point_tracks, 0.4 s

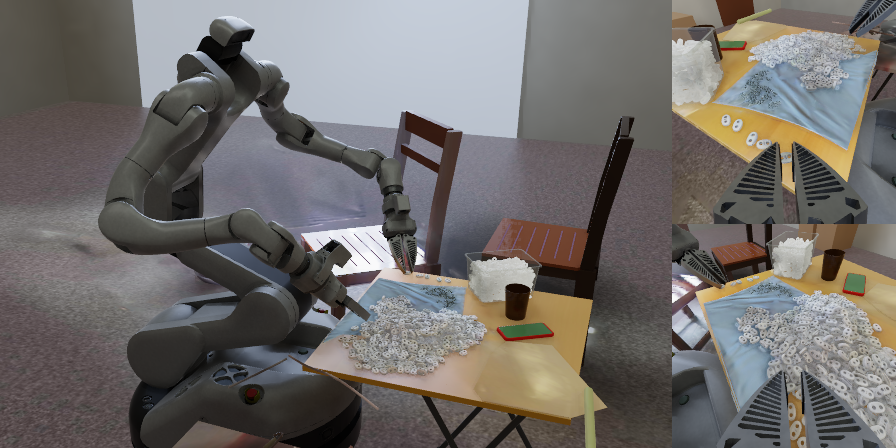R 62 217 1706, 59 53 61, 56 28 -78, 20. L 211 130 2073, 13 88 -46, -98 6 -16, 15. Base. Camera 854, 0 -94 -34
0: (332.5, 290.0, 1.632)
1: (356.9, 310.1, 1.722)
2: (366.5, 316.3, 1.691)
10: (400.6, 232.2, 2.128)
11: (401.9, 268.6, 2.070)
12: (413.4, 267.7, 2.076)
base: (0.000, 0.000, 0.000)

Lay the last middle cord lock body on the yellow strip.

0: (332.5, 290.0, 1.632)
1: (356.8, 310.0, 1.722)
2: (366.6, 316.3, 1.690)
10: (400.7, 232.9, 2.129)
11: (399.6, 269.6, 2.070)
12: (416.1, 268.3, 2.078)
